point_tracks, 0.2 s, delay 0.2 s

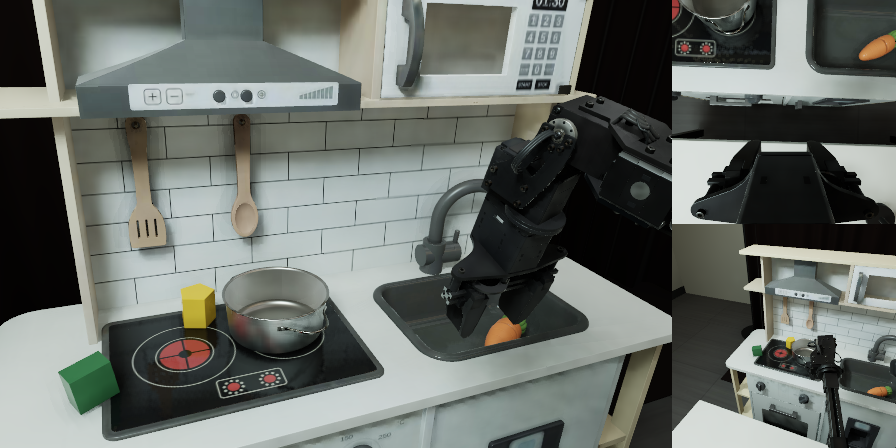R 119 67 411, -14 77 62, 91 -14 38, 40. Camera 353, 4 -92 -38
0: (550.0, 185.0, 0.336)
1: (457.1, 318.9, 0.399)
2: (519.1, 303.0, 0.422)

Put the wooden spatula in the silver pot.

0: (484.2, 185.7, 0.343)
1: (392.5, 298.4, 0.418)
2: (454.8, 284.1, 0.442)
